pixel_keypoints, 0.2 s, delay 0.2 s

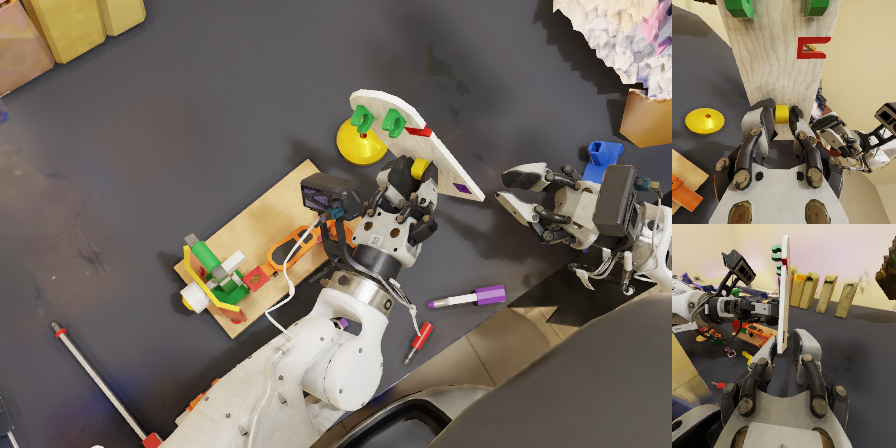R 199 -44 852, -94 -35 1, 34 -91 25, 21. L 100 -61 855, 44 -87 23, 72 19 -67, 17. Camera 1001, 0 -27 -96

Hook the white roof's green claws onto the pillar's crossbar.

R770502500670460502681420501 L551544500599409508586408495
